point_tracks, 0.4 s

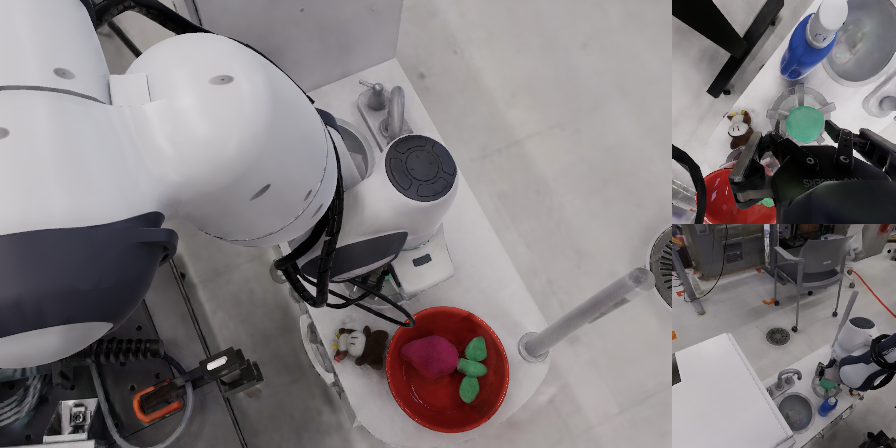R 63 46 970, -5 28 96, 38 -88 28, 79. Camera 981, 0 -34 -94
0: (392.0, 233.2, 0.855)
1: (368.1, 288.4, 0.956)
2: (393.9, 225.5, 0.983)

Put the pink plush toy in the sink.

0: (391.8, 231.6, 0.855)
1: (369.0, 286.4, 0.957)
2: (394.9, 223.5, 0.984)
